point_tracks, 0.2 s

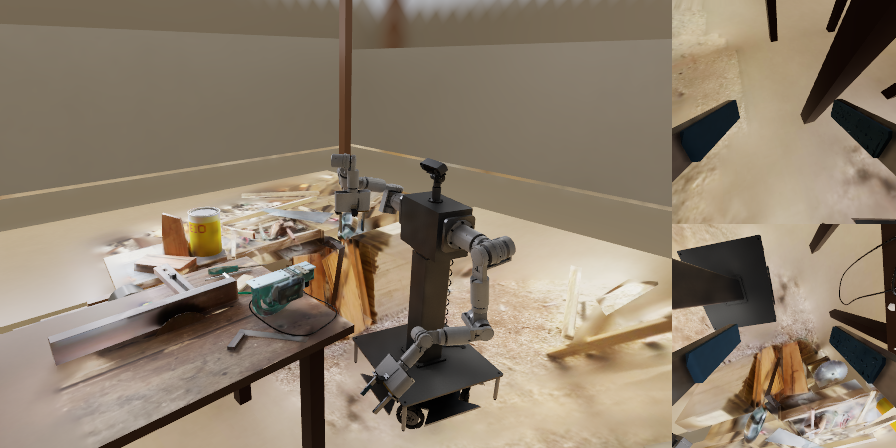R 73 22 2036, -1 94 35, -98 7 -21, 94. L 131 685 1700, -69 73 -4, -40 -33 85, 94. Base. Camera 930, 0 -94 -34
0: (352.4, 204.1, 1.994)
1: (363.6, 228.0, 2.048)
2: (339.7, 229.7, 2.024)
10: (391.1, 378.3, 1.705)
11: (363.3, 391.5, 1.749)
12: (377.0, 411.5, 1.652)
base: (0.000, 0.000, 0.000)

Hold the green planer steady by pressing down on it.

0: (352.4, 204.0, 1.994)
1: (363.6, 228.0, 2.048)
2: (339.7, 229.6, 2.024)
10: (391.2, 378.3, 1.705)
11: (363.3, 391.6, 1.749)
12: (377.1, 411.6, 1.652)
base: (0.010, -0.001, 0.015)
